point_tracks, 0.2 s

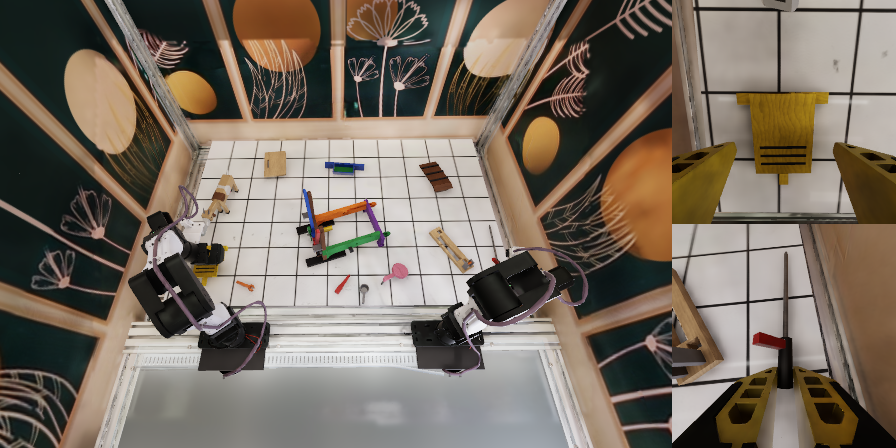R 513 150 977, 6 -18 98, 100 8 -5, 14. L -419 101 983, 2 23 97, 100 -2 -1, 93. Camera 951, -1 -51 -86
0: (520.0, 286.1, 0.859)
1: (494.8, 271.4, 0.978)
2: (505.8, 272.3, 0.976)
10: (184.0, 250.8, 0.866)
11: (220.4, 255.9, 0.983)
12: (184.8, 256.6, 0.984)

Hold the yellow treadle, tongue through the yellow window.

0: (522.9, 283.3, 0.850)
1: (499.6, 267.0, 0.967)
2: (506.2, 267.5, 0.966)
10: (183.9, 250.8, 0.866)
11: (220.5, 255.9, 0.983)
12: (184.7, 256.6, 0.984)
